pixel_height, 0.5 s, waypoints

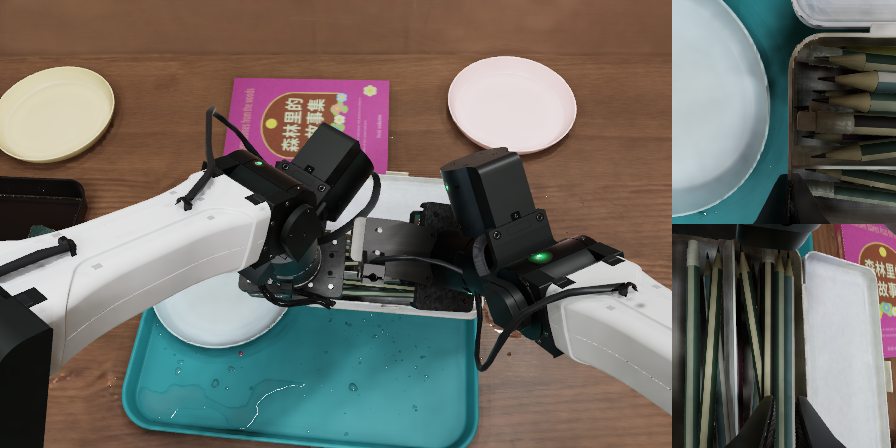R 47 604 330, -45 74 50, 13 -50 86, 11. L -64 638 314, 0 97 23, 100 2 -9, 2. Camera 729, -3 85 52, 100 4 0

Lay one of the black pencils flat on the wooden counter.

R405262115498501498499 L302281092500500500498
